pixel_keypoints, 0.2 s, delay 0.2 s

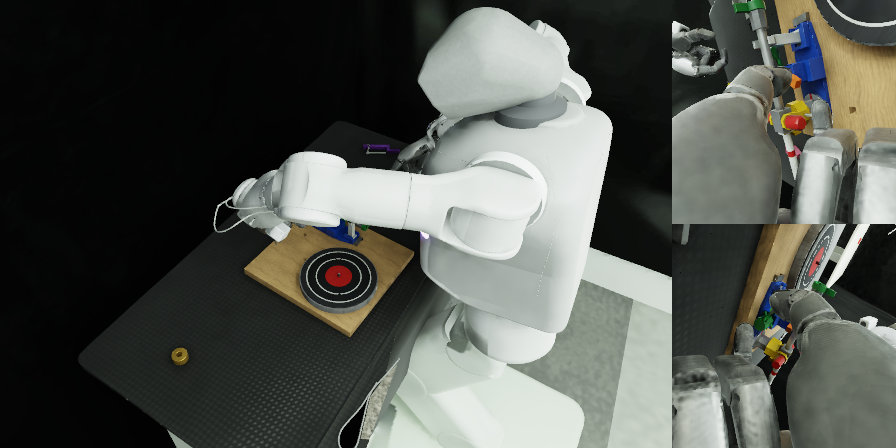R 200 -112 1501, -25 96 -13, 73 10 -67, 27, tips -43 -79 196, -39 -111 195, -21 -77 97, -3 -80 91, 17 -87 79. L -78 1 1311, 76 38 52, -61 17 77, 29, tips -44 82 195, -42 117 195, -20 80 101, 0 82 92, 19 85 84. Camera 1086, 1 -70 -71

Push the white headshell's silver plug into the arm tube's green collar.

R617407500591457514607467519i500501500 L432473500464503502477497498t500501500i500499500
